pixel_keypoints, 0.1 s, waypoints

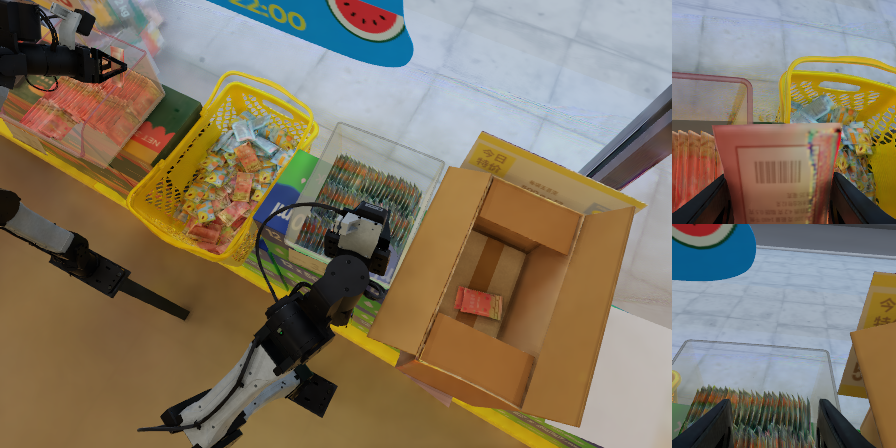R 61 -18 707, 37 -77 51, 93 32 -19, 42. L -483 -347 934, 58 -24 78, 80 36 -48, 48. Camera 1208, -1 -37 -93

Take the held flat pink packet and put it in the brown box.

R499576567476478536514478563 L281258491346254469333260481
